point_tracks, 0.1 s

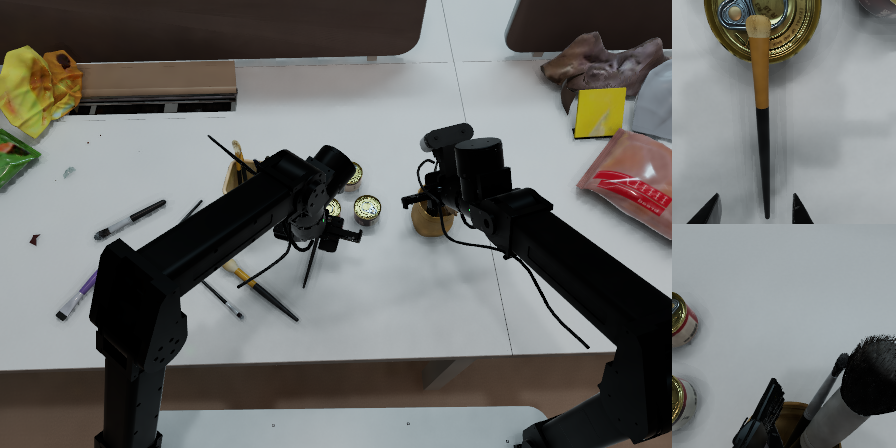R 170 -76 848, -24 -28 93, 96 -24 17, 5. L -42 28 854, 3 33 94, 96 24 -12, 31. Camera 849, 0 -45 -89
0: (467.0, 196.1, 0.737)
1: (426.8, 182.0, 0.846)
2: (440.1, 178.7, 0.850)
10: (305.8, 216.7, 0.740)
11: (326.0, 243.7, 0.851)
12: (297.9, 236.4, 0.857)

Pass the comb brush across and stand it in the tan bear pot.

0: (467.4, 195.5, 0.736)
1: (428.7, 180.8, 0.846)
2: (440.0, 178.0, 0.850)
10: (305.8, 216.7, 0.740)
11: (326.2, 243.7, 0.851)
12: (297.6, 236.4, 0.857)
